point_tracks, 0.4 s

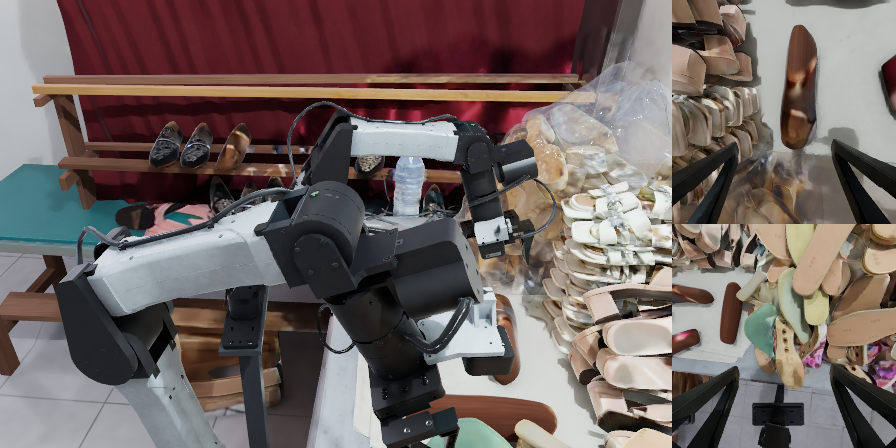R 99 189 568, 45 74 50, 3 54 -84, 98. L 306 74 1045, 29 93 23, -95 25 21, 97. Camera 763, 0 -85 -52
0: (385.1, 333.8, 0.509)
1: (423.5, 365.6, 0.618)
2: (444.1, 461.6, 0.519)
10: (484.4, 203.7, 1.017)
11: (468.0, 270.7, 1.057)
12: (531.0, 256.2, 1.033)

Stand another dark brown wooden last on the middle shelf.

0: (385.0, 333.7, 0.509)
1: (423.4, 365.5, 0.618)
2: (444.0, 461.5, 0.519)
10: (490.1, 216.1, 1.008)
11: (468.5, 281.6, 1.052)
12: (533.7, 272.1, 1.023)
